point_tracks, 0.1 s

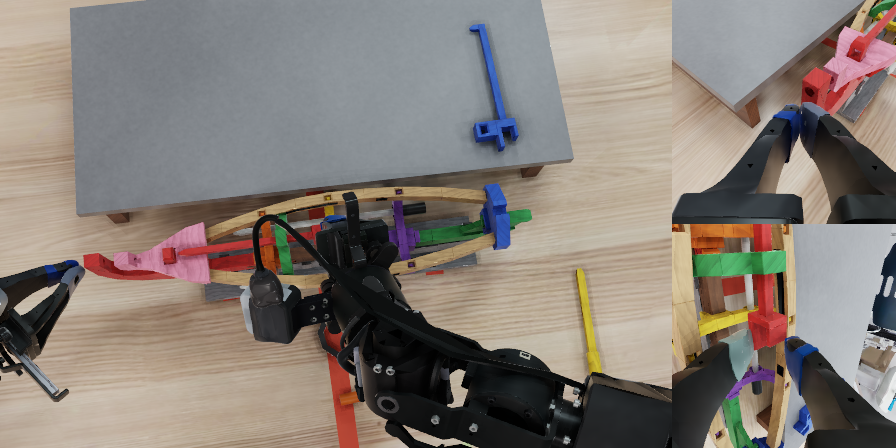R -1 10 729, -25 -48 84, -10 -85 -51, 22. L -240 42 718, 65 -59 48, 73 66 -18, 0. Camera 824, 0 -26 -97
0: (370.9, 308.1, 0.627)
1: (336.7, 253.8, 0.740)
2: (332.0, 215.3, 0.718)
10: (-40.5, 357.5, 0.661)
11: (82.2, 277.4, 0.716)
12: (67.6, 262.7, 0.720)

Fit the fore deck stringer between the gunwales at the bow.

0: (367.5, 308.4, 0.627)
1: (333.4, 249.1, 0.737)
2: (329.8, 220.6, 0.720)
10: (-40.5, 357.6, 0.661)
11: (82.2, 277.3, 0.716)
12: (67.6, 262.7, 0.720)
